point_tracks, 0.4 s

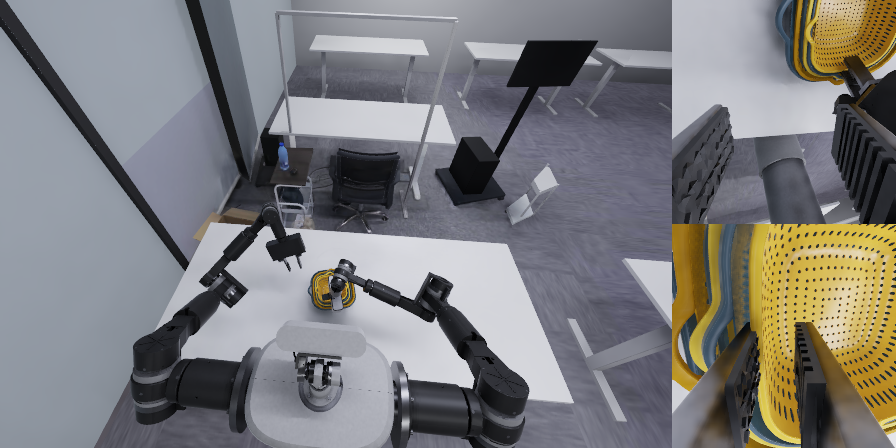R -9 345 1252, -6 44 90, -16 -89 43, 15. L -177 183 1169, 28 85 44, 96 -28 -8, 44. Camera 1270, 2 -66 -75
0: (335.4, 293.3, 1.144)
1: (334.6, 302.6, 1.244)
2: (333.4, 294.9, 1.259)
10: (284.6, 243.6, 1.116)
11: (301.8, 264.4, 1.166)
12: (287.9, 268.3, 1.171)

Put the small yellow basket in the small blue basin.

0: (335.7, 292.3, 1.136)
1: (334.8, 301.7, 1.236)
2: (333.7, 294.2, 1.251)
10: (284.6, 243.6, 1.116)
11: (301.9, 264.4, 1.166)
12: (287.9, 268.3, 1.171)
